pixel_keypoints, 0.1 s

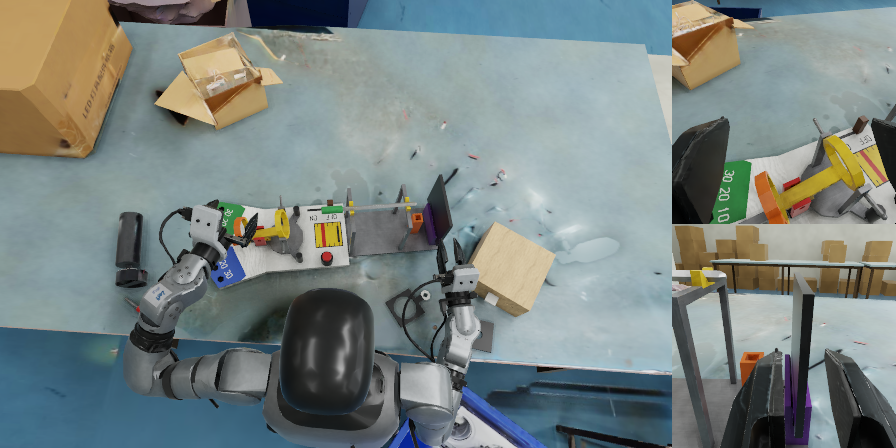R 240 42 918, -9 -95 30, 100 -9 3, 23. L -195 -25 828, 32 -72 62, 94 29 -15, 80. Camera 983, 2 -38 -92

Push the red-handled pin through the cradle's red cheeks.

R609618483583538480606529471 L368551500
